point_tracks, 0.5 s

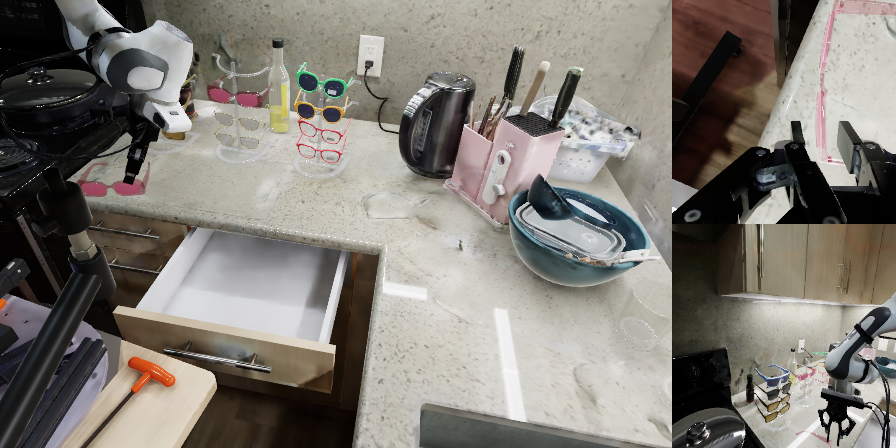R -468 -112 982, -48 74 47, -22 -62 76, 31. Camera 613, 5 -78 -63
0: (144.7, 130.3, 0.926)
1: (128.7, 180.8, 0.963)
2: (131.8, 169.0, 1.001)

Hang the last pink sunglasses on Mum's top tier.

0: (143.5, 137.3, 0.940)
1: (129.2, 186.8, 0.980)
2: (132.4, 174.8, 1.018)
